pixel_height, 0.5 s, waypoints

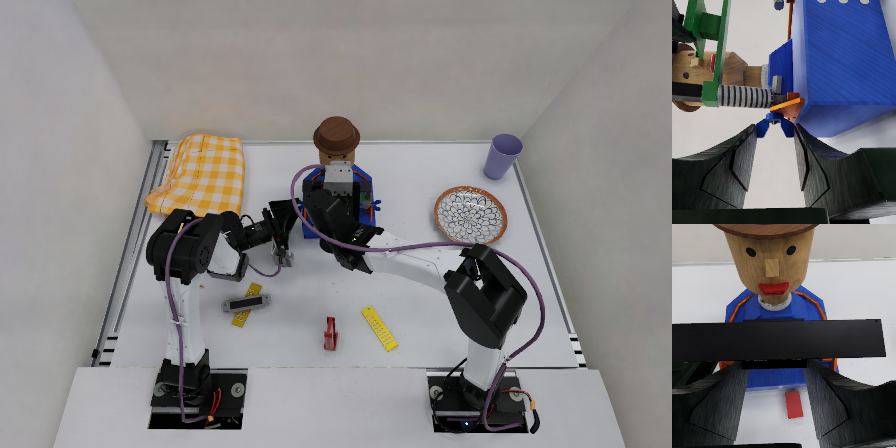R -12 752 544, 2 27 96, 100 0 -3, 52. L -119 840 573, 93 -1 38, 2 100 -2, 39. Camera 935, -2 85 53, 100 2 0

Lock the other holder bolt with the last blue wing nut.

R336198182502500500528 L295208095500500500529
